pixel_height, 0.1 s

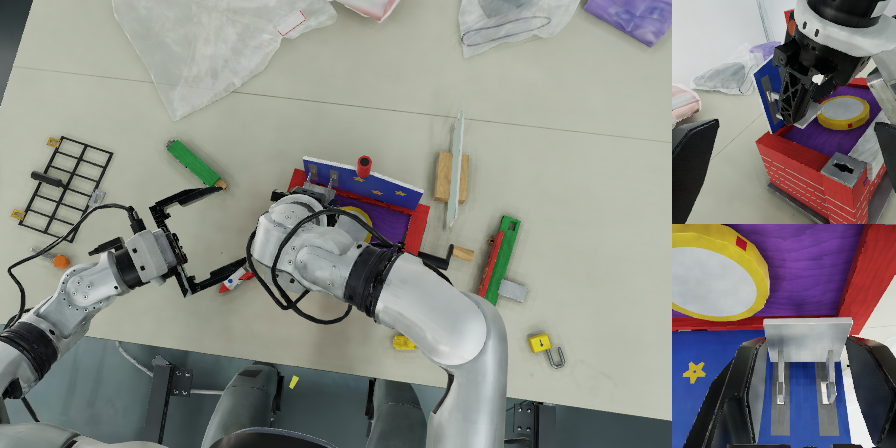R -27 721 210, 15 86 49, -96 0 29, 41. L -127 675 167, 91 3 42, 41 23 -88, 82. Camera 837, 0 97 24, 100 0 0

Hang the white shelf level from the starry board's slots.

R317196116500500500459 L229225162500500500501
